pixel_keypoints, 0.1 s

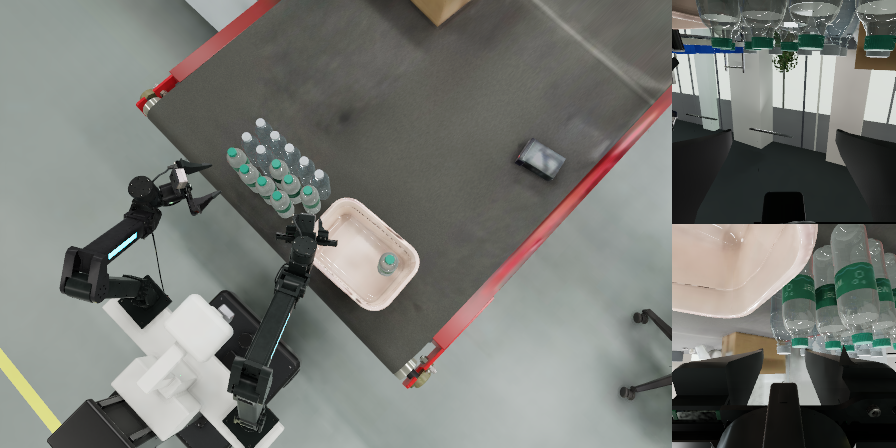R -72 -9 1294, 12 -70 70, -99 -13 4, 44. L -354 -127 1281, 93 -33 14, -36 -91 23, 83. Camera 1488, 0 -23 -97

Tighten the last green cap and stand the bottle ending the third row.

R476552494498510492473501493 L336454500372408501382460499
